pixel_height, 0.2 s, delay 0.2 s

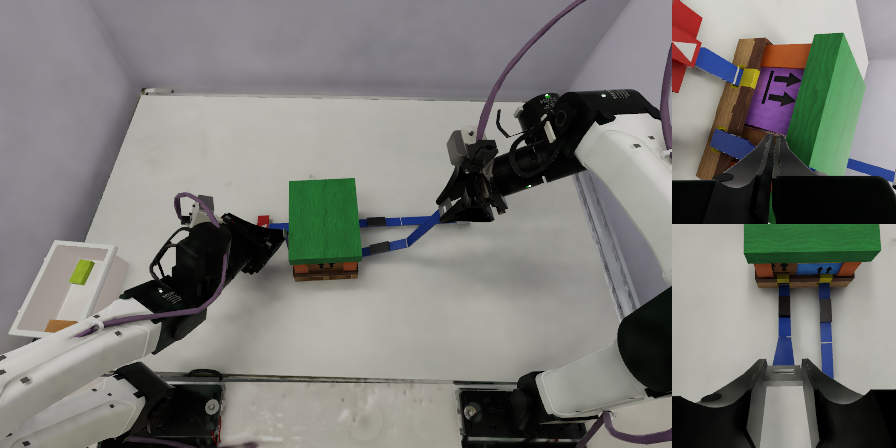R 176 505 286, -81 58 -5, -7 -1 100, 28. L -112 600 284, 32 49 81, 49 -82 30, 0. Camera 706, -1 89 45, 100 1 0

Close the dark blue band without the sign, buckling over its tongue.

R445209200500500501494 L279240095500500500500
